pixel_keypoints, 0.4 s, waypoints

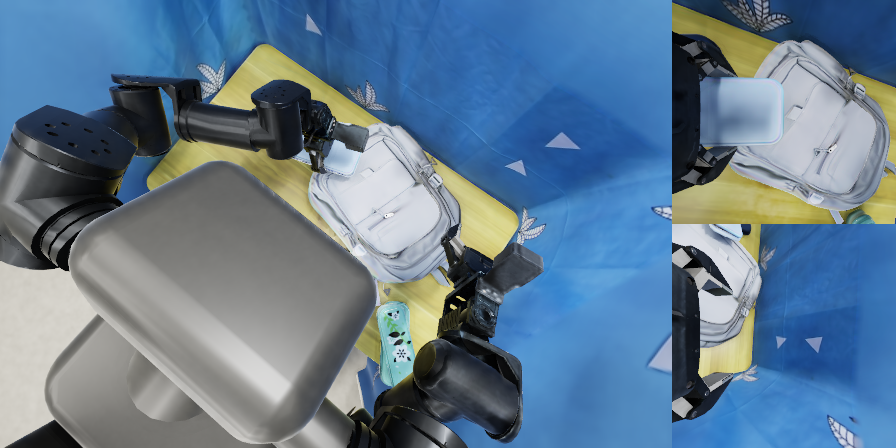R 293 29 599, 45 -61 65, 85 53 -8, 107. L -15 -189 816, 23 20 95, -37 92 -11, 95. Camera 893, 0 -13 -99

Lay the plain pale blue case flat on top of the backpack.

L538403473526447486547408478
